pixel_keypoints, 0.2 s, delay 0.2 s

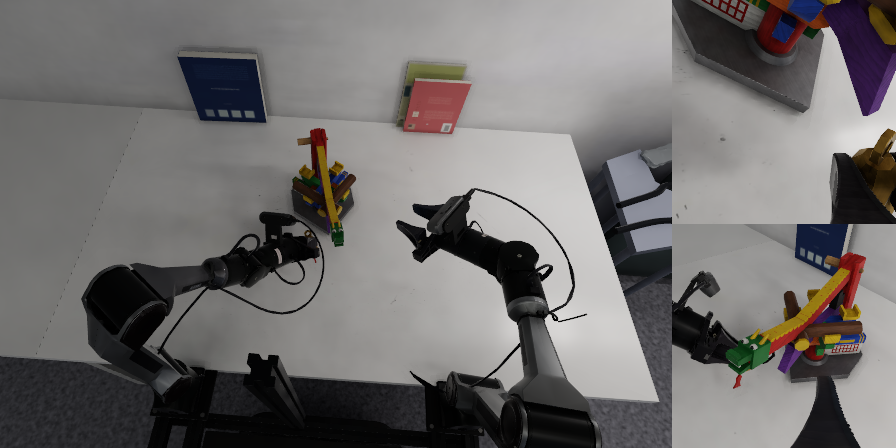R 147 -12 791, -68 -36 63, 67 -65 35, 46. L -66 42 958, 52 -20 83, 86 9 -51, 23. Camera 948, 2 -51 -86

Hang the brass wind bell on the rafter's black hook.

R626526500 L455560482498540468492533457
